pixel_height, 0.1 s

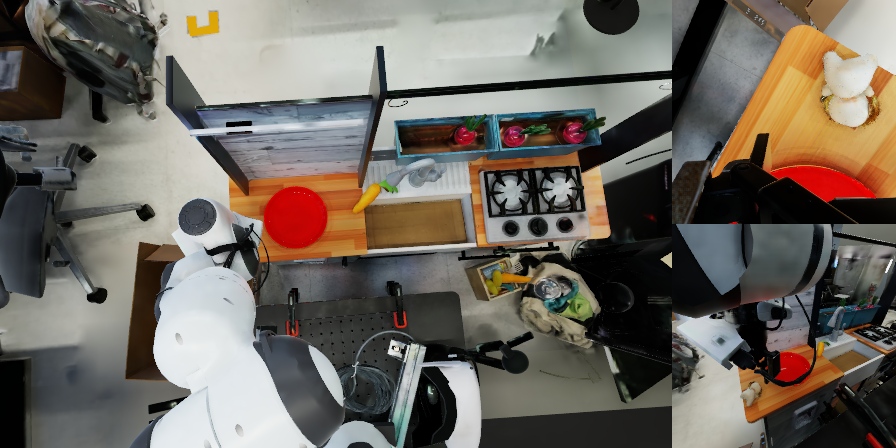R -248 1010 108, -2 100 0, -58 -1 81, 87. Camera 1118, 0 99 14, 100 0 0

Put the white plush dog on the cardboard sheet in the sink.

R240235100499503498500
